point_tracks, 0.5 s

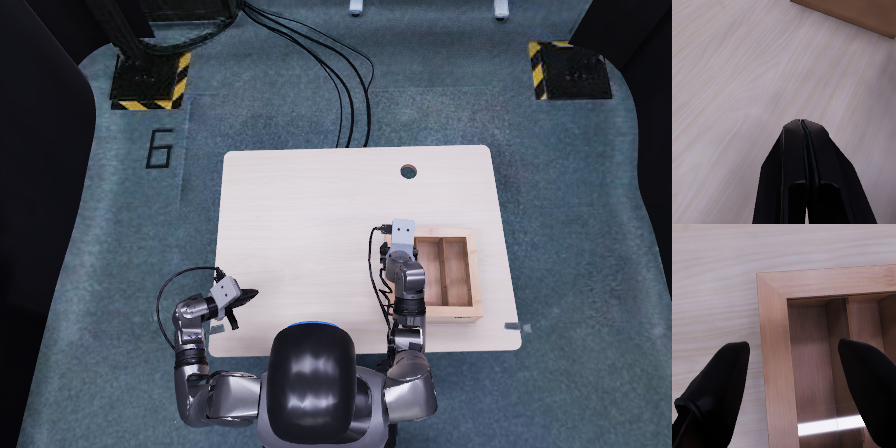R 150 55 1132, 8 -27 96, 99 8 -6, 50. L -193 162 1089, 76 -20 62, 50 80 -34, 0. Camera 1216, -2 -37 -93
0: (400.0, 263.9, 1.017)
1: (383.2, 245.5, 1.134)
2: (412.0, 247.9, 1.130)
10: (206.2, 309.3, 1.014)
11: (255.7, 296.7, 1.085)
12: (252.0, 289.5, 1.092)

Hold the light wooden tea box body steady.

0: (399.4, 271.3, 0.984)
1: (382.0, 243.3, 1.093)
2: (411.9, 245.3, 1.090)
10: (206.2, 309.3, 1.014)
11: (255.7, 296.6, 1.085)
12: (252.0, 289.4, 1.092)
